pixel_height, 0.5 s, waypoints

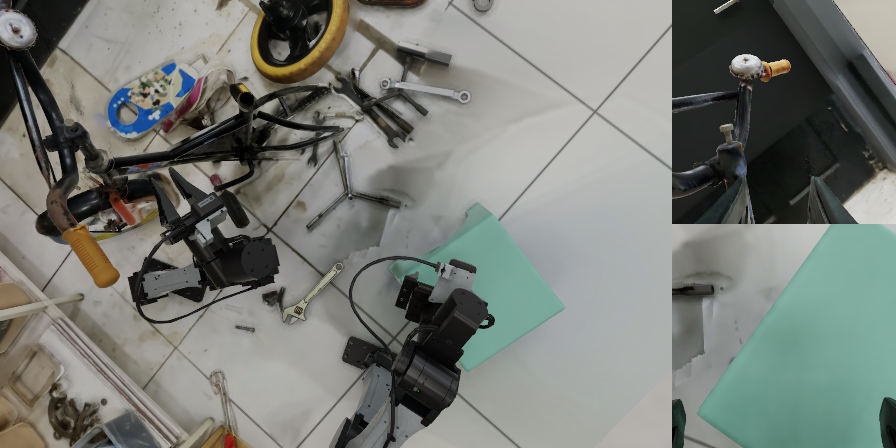R 69 802 -120, 14 90 41, 95 -1 -30, 98. L -370 602 65, -44 -32 84, 61 57 54, 30. Camera 1096, -16 99 0, 99 16 0

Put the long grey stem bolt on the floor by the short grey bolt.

L121138522514482489499
